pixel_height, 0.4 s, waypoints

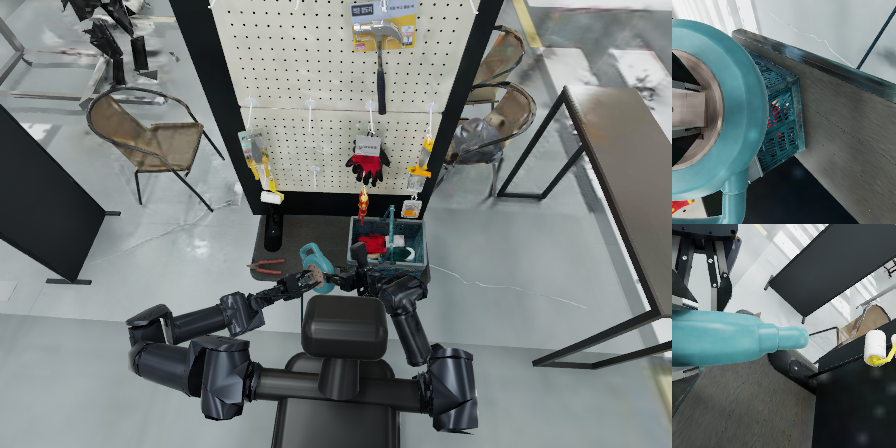R -21 1138 512, -70 55 45, 70 42 58, 43. L -93 1181 515, 71 42 56, -38 -45 81, 26. Camera 1374, 0 85 53, 100 0 0

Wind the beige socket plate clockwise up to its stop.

R331274236500500500457 L311277194512507510474
